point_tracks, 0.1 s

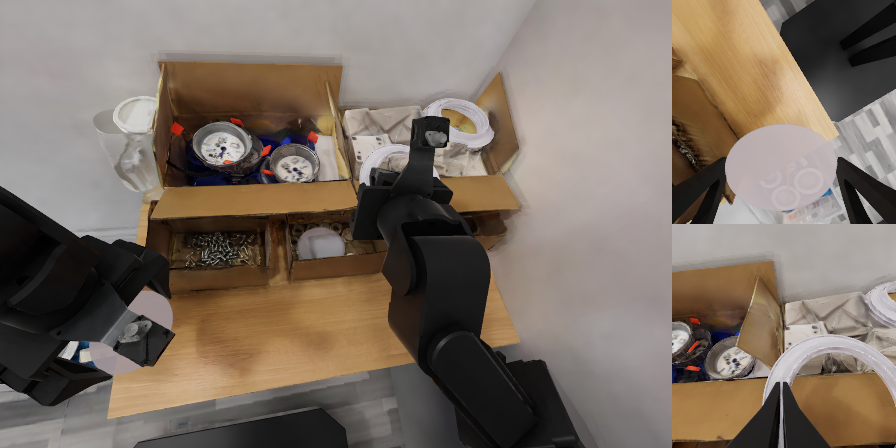R 52 -62 392, -21 -59 78, 97 -1 26, 2. L -209 108 309, 8 58 81, -39 77 -51, 83. Camera 503, 14 -49 -86
0: (414.1, 233.6, 0.299)
1: (368.1, 176.0, 0.389)
2: (383.7, 176.6, 0.394)
10: (24.8, 279.5, 0.211)
11: (91.4, 381.9, 0.283)
12: (166.1, 285.9, 0.335)

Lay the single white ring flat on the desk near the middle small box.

0: (401.8, 280.5, 0.287)
1: (357.8, 207.4, 0.374)
2: (372.8, 207.2, 0.380)
10: (24.6, 279.9, 0.211)
11: (93.2, 379.7, 0.284)
12: (164.7, 287.5, 0.334)
